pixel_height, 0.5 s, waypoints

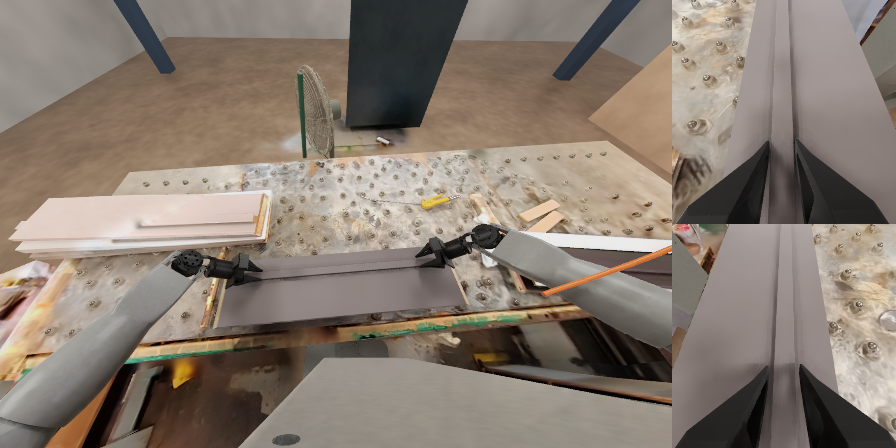R 307 650 257, -70 71 -8, -9 3 100, 36. L -275 658 208, 71 70 6, 8 0 -100, 30. Base. Camera 724, 0 84 54, 100 0 0

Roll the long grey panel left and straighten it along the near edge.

R420260074500500500529 L258274070501499501535 B500500500
